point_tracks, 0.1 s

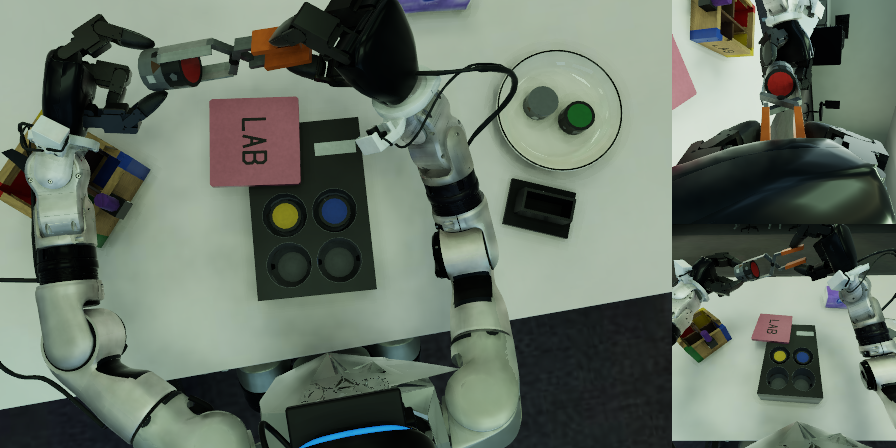R -48 -175 525, -95 -8 31, -28 -23 -93, 35, tips -30 65 129, -30 106 123, -56 44 53. L -198 -166 573, 98 -17 -3, -17 -93 -32, 44, tips 26 58 123, 31 113 125, 53 41 49. Camera 780, 0 -12 -99
0: (407.4, 44.1, 0.488)
1: (296.9, 61.0, 0.550)
2: (276.4, 31.1, 0.499)
3: (-0.030, 0.065, 0.129)
4: (-0.030, 0.106, 0.123)
5: (-0.056, 0.044, 0.053)
10: (44.7, 90.4, 0.577)
11: (143.8, 39.4, 0.563)
12: (160.6, 100.0, 0.584)
13: (0.026, 0.058, 0.123)
14: (0.031, 0.113, 0.125)
15: (0.053, 0.041, 0.049)

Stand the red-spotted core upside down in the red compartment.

0: (406.7, 44.7, 0.489)
1: (297.0, 62.7, 0.553)
2: (274.6, 29.3, 0.496)
3: (-0.030, 0.063, 0.129)
4: (-0.030, 0.106, 0.124)
10: (45.9, 90.2, 0.577)
11: (147.2, 46.6, 0.565)
12: (160.1, 93.9, 0.581)
